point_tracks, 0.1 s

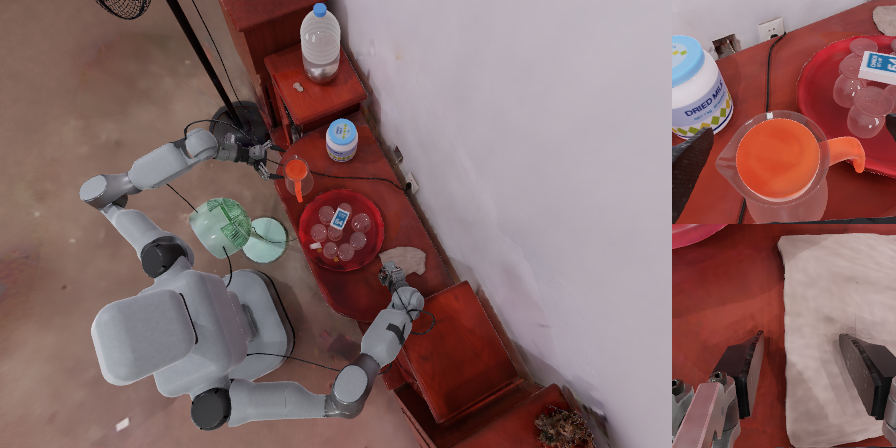R 216 190 1345, -5 -21 98, 95 -31 -2, 50. L -189 -222 1188, 83 13 54, -1 98 -22, 100. Camera 1366, 0 -23 -97
0: (393.3, 279.4, 1.228)
1: (379.0, 271.1, 1.345)
2: (394.7, 266.1, 1.344)
10: (254.6, 157.2, 1.124)
11: (284.9, 180.0, 1.175)
12: (286.3, 150.1, 1.202)

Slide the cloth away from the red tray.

0: (393.3, 279.3, 1.227)
1: (379.1, 271.1, 1.345)
2: (394.7, 266.2, 1.344)
